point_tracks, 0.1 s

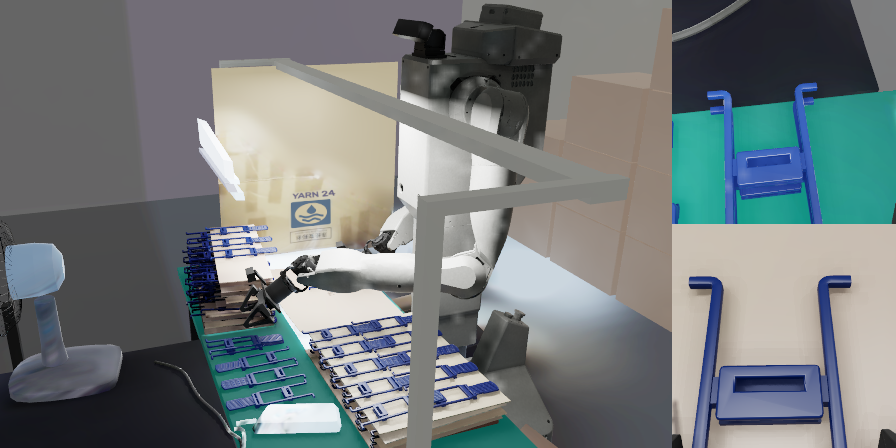R -5 193 2211, -81 57 14, -8 -35 93, 72. L -249 254 1805, -79 61 3, -22 -34 91, 86. Camera 960, 0 -94 -34
0: (363.4, 261.0, 2.194)
1: (335.6, 286.9, 2.168)
2: (333.5, 275.2, 2.255)
10: (280.1, 289.5, 1.801)
11: (244.1, 307.2, 1.853)
12: (247.8, 325.1, 1.756)

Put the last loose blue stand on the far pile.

0: (363.1, 261.6, 2.194)
1: (335.3, 287.5, 2.168)
2: (333.1, 276.0, 2.253)
10: (280.0, 289.4, 1.801)
11: (244.0, 306.9, 1.854)
12: (247.8, 325.2, 1.756)
